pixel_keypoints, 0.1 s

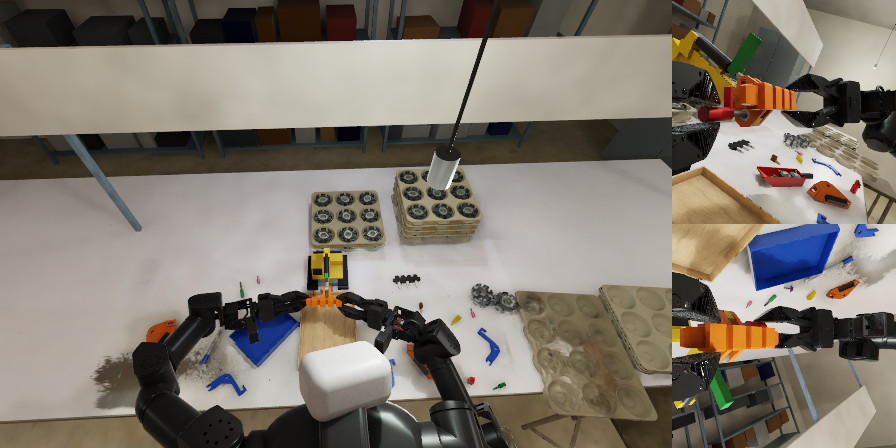R 11 261 1095, -88 -19 44, -2 -90 -43, 28. L -105 263 1138, 96 -14 25, 1 89 46, 15. Camera 1258, 0 -64 -77

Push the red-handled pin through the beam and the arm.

R536632500503619495503612505 L437623500471616497471609503
